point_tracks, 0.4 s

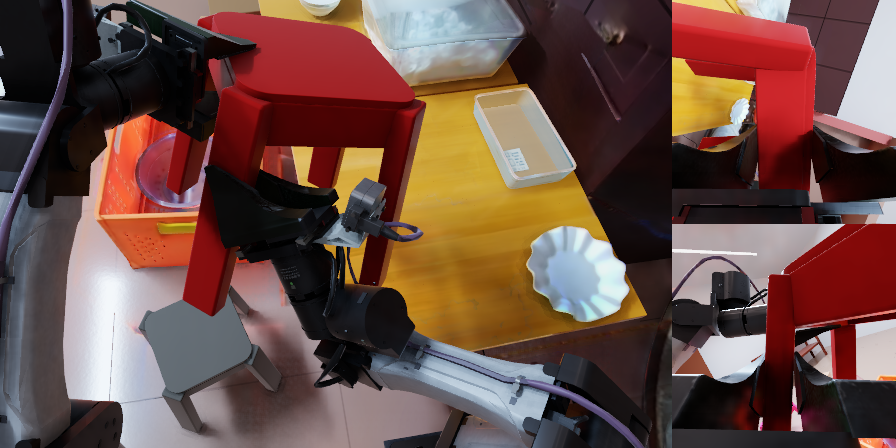R -108 -54 493, -37 -89 -28, 38 -42 82, 29. L -107 -164 523, 48 -48 73, 24 -74 -63, 58. Camera 854, 5 -48 -88
0: (277.2, 271.9, 0.527)
1: (215.5, 179.2, 0.473)
2: (242.5, 163.2, 0.513)
10: (151.8, 104.8, 0.435)
11: (240.7, 36.5, 0.498)
12: (232.9, 104.3, 0.548)

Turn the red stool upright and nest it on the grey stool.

0: (275.8, 278.1, 0.542)
1: (198.6, 196.4, 0.476)
2: (251.1, 167.6, 0.555)
10: (141.6, 97.4, 0.412)
11: (233.2, 36.1, 0.480)
12: (231.1, 70.0, 0.506)
